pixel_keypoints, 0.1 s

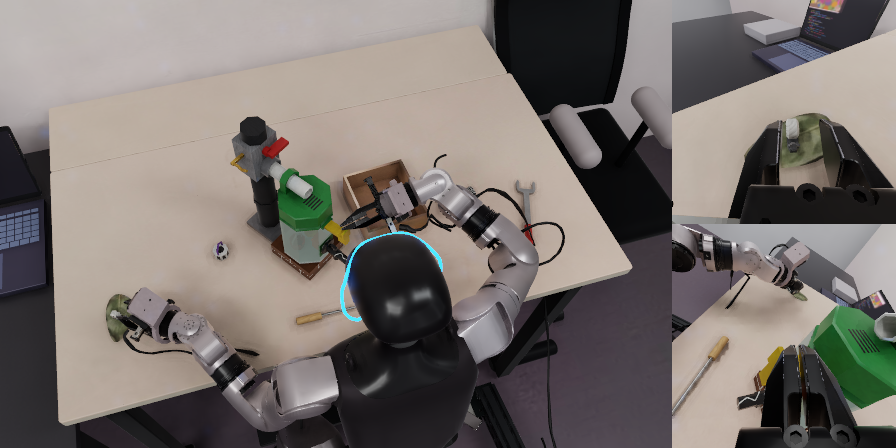R 19 3 1031, -90 43 5, -43 -90 0, 0. L -401 164 1093, -90 -17 41, 37 -79 49, 27. Camera 1067, 0 -53 -85

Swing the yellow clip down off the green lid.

R578466507521517506516502506 L340651500298611501283646499
